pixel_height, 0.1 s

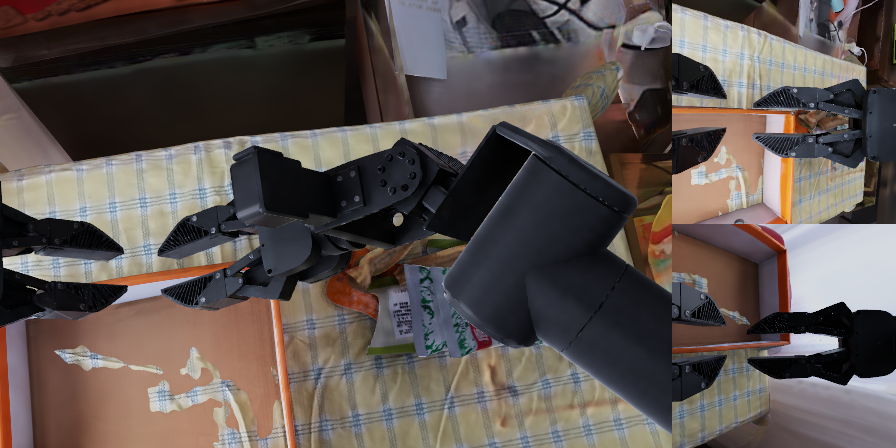R -133 801 186, -81 57 -13, -14 3 99, 30. L -193 801 179, 68 72 9, 16 -2 -99, 30. Camera 915, 0 96 27, 100 0 0

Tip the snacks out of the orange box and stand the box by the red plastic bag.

R220281144501499500501 L116267141502500495501
